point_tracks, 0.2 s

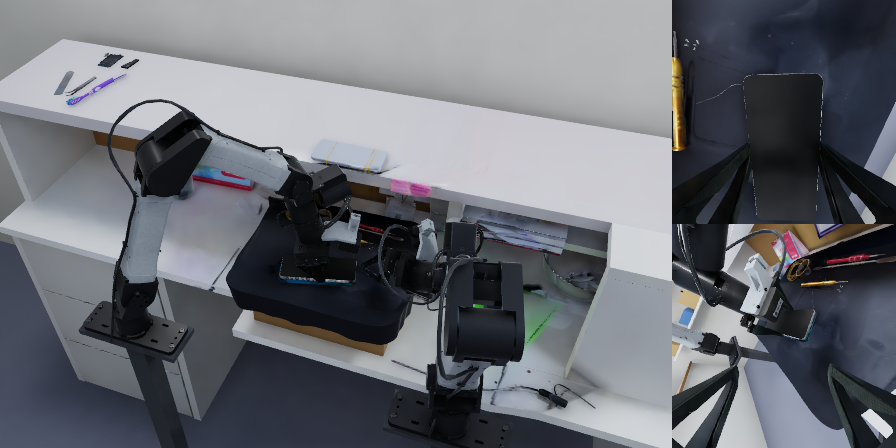R 90 95 1230, -73 -1 69, 65 31 69, 97. L -30 87 1349, 23 74 63, -8 66 -75, 69. Camera 1144, 0 -74 -67
0: (434.4, 277.8, 1.147)
1: (363.9, 265.5, 1.189)
2: (400.4, 280.8, 1.271)
10: (307.3, 223.0, 1.273)
11: (319.9, 280.3, 1.316)
12: (324.1, 250.5, 1.382)

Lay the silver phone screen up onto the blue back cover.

0: (434.5, 277.7, 1.147)
1: (363.7, 265.4, 1.189)
2: (400.5, 280.8, 1.271)
10: (307.2, 223.1, 1.273)
11: (320.1, 278.7, 1.319)
12: (323.8, 252.0, 1.379)
